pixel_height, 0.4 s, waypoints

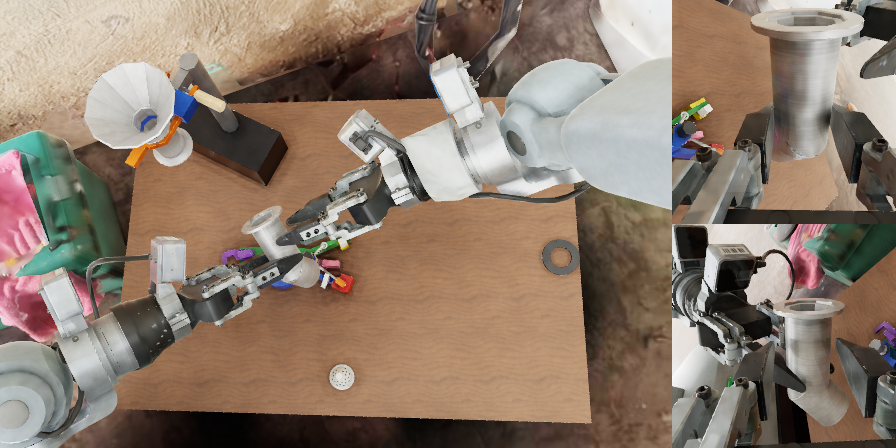R -121 655 173, -90 37 -25, 10 72 69, 42. L -131 685 148, 79 36 50, 55 -78 -31, 34. Camera 967, -11 96 26, 99 11 0

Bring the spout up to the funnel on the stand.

R298227313500500499499 L287258282500500500486
